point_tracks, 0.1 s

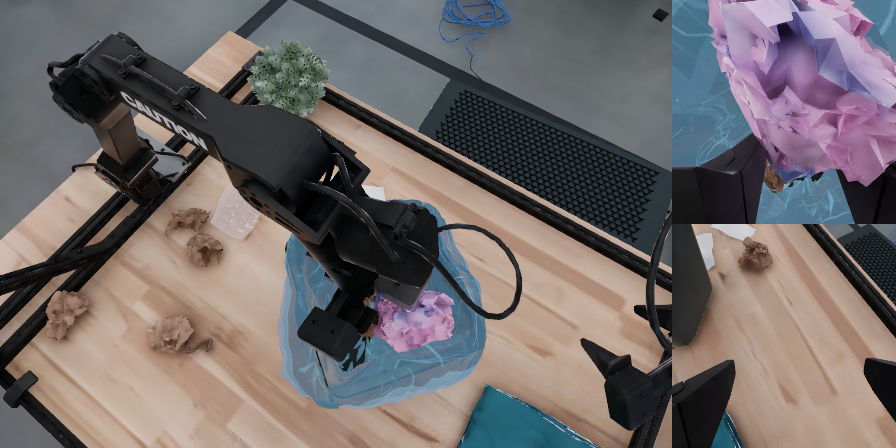R 331 125 505, -31 -24 92, 88 -43 18, 79. L 59 97 508, 42 59 69, -53 78 -34, 35. Camera 710, -1 -41 -91
0: (737.4, 391.2, 0.394)
1: (585.3, 350.7, 0.496)
2: (649.6, 310.5, 0.514)
10: (344.4, 250.3, 0.425)
11: (374.2, 325.8, 0.499)
12: (397.3, 286.4, 0.517)

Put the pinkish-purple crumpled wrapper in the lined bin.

0: (737.4, 391.1, 0.394)
1: (585.0, 350.8, 0.496)
2: (649.7, 310.4, 0.514)
10: (345.1, 251.8, 0.426)
11: (374.8, 326.1, 0.500)
12: (397.1, 288.4, 0.518)
